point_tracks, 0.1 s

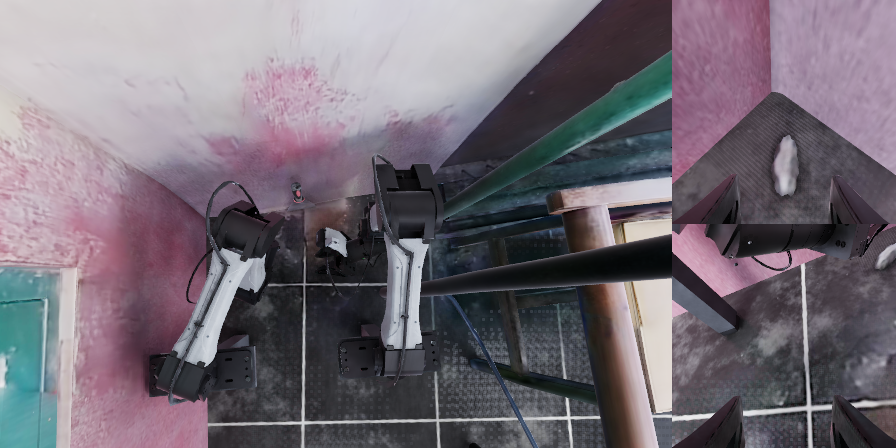R -42 102 934, -85 33 41, -5 -83 56, 45. L -300 49 1017, -60 -48 65, 71 -68 15, 46. Camera 1132, 3 -16 -99
0: (360.3, 249.1, 0.885)
1: (320.3, 274.2, 0.916)
2: (319.7, 252.2, 0.952)
10: (249.1, 264.5, 0.939)
11: (239.4, 233.3, 1.022)
12: (221.7, 249.4, 1.012)

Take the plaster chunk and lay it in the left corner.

done
